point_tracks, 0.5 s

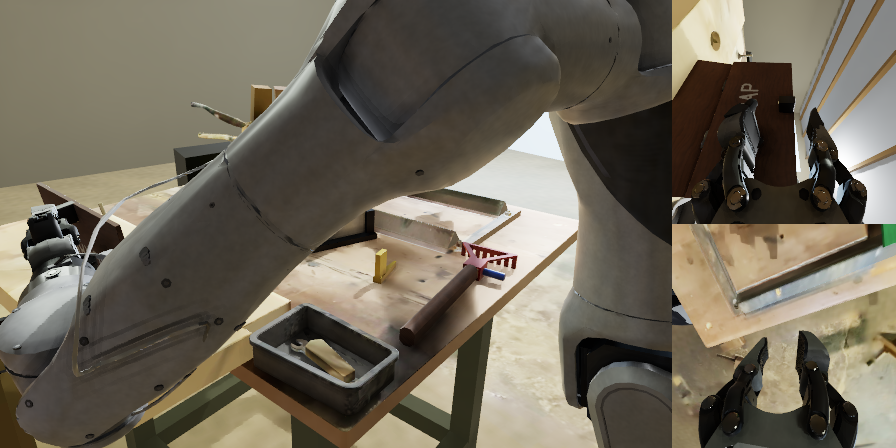R 383 -253 1262, -36 92 14, -50 -32 81, 34. L -309 14 547, -52 -36 78, -12 -87 -48, 54. Camera 427, 0 -93 -37
0: (506.9, 78.4, 1.246)
1: (495.4, 125.6, 1.241)
2: (479.6, 122.3, 1.284)
10: (64.8, 286.0, 0.454)
11: (40.5, 206.6, 0.530)
12: (66.9, 264.6, 0.565)

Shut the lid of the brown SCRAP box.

0: (506.8, 78.3, 1.246)
1: (495.5, 125.6, 1.240)
2: (479.5, 122.2, 1.284)
10: (62.8, 271.7, 0.474)
11: (39.6, 197.3, 0.549)
12: (64.7, 254.1, 0.585)
